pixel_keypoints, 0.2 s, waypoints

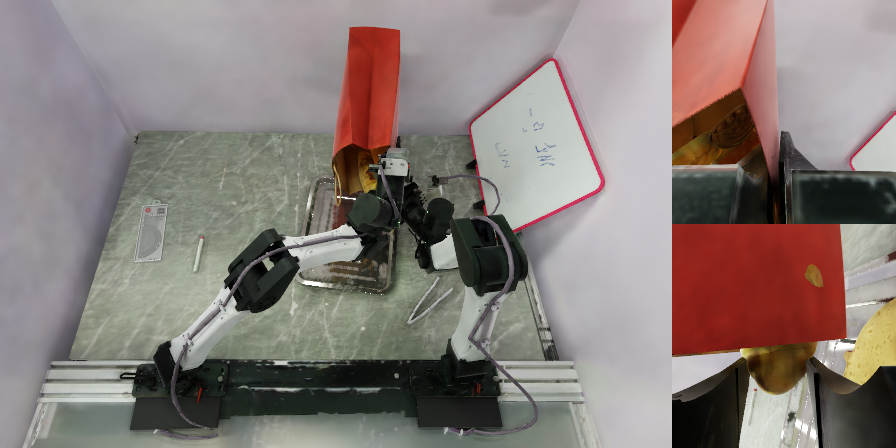R 107 -72 1051, -55 -69 46, 36 30 88, 37. L 133 -182 891, 11 -99 8, 98 9 -20, 3. Camera 971, 3 -51 -86

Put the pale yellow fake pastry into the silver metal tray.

R569511492536459496541469489 L553456501562376502555376501
